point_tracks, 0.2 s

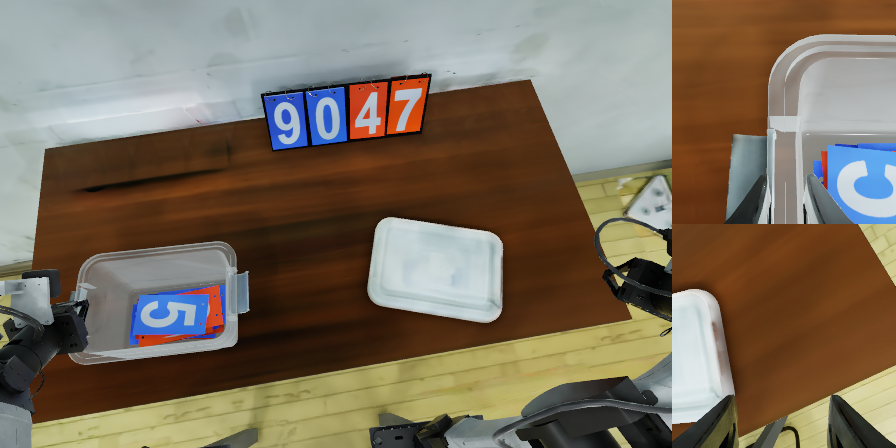R 462 91 672, -5 -9 99, 92 39 8, 44. L -436 139 700, -5 -34 94, 99 -12 1, 18. Camera 853, 0 -37 -93
0: (690.0, 300.9, 0.552)
1: (606.0, 273.0, 0.669)
2: (640.2, 287.8, 0.674)
10: (30.0, 351.3, 0.587)
11: (87.4, 305.3, 0.700)
12: (64.5, 308.0, 0.700)

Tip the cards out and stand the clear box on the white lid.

0: (699.5, 299.4, 0.534)
1: (614.4, 268.4, 0.651)
2: (651.0, 283.1, 0.655)
10: (22.5, 348.5, 0.574)
11: (75.3, 299.7, 0.685)
12: (63.1, 301.2, 0.684)
